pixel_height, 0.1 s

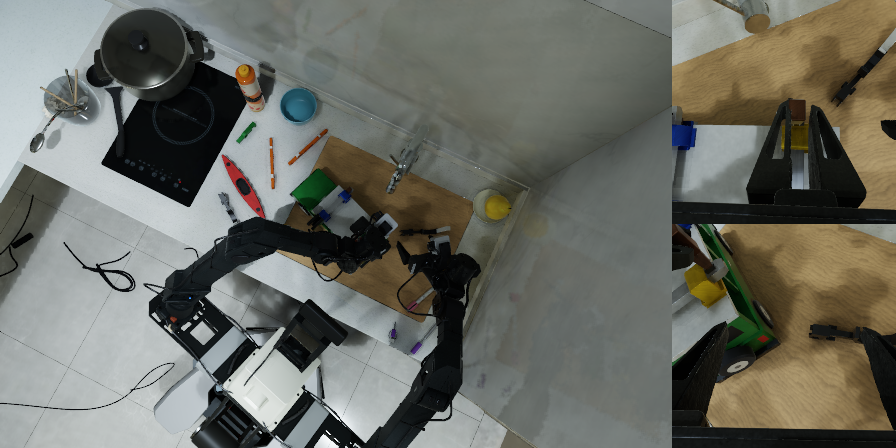R 223 1312 159, -37 54 76, 92 32 23, 92. L 128 1274 206, 49 64 59, 68 14 -72, 10. Camera 1458, 1 99 16, 100 -1 0

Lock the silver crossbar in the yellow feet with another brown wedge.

R415243146500500500501 L382224180500500500490
